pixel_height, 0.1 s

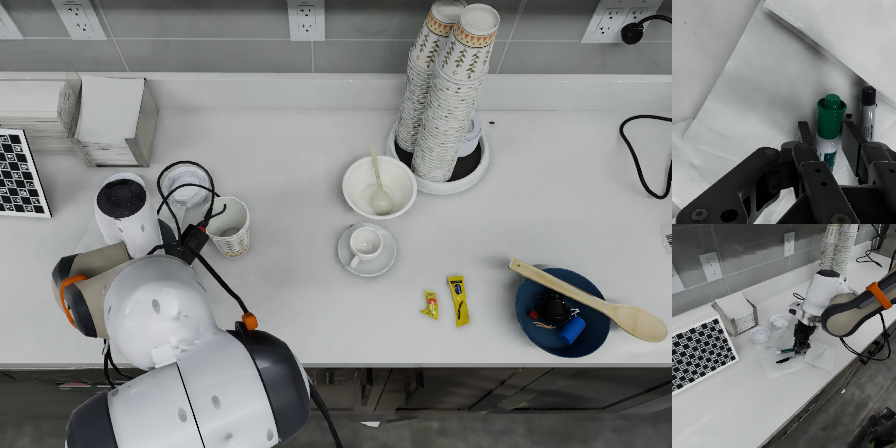R -367 1056 441, -18 98 9, -47 0 -89, 27. Camera 1075, 1 89 46, 100 -1 0

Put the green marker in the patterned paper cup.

R146267019500501500501
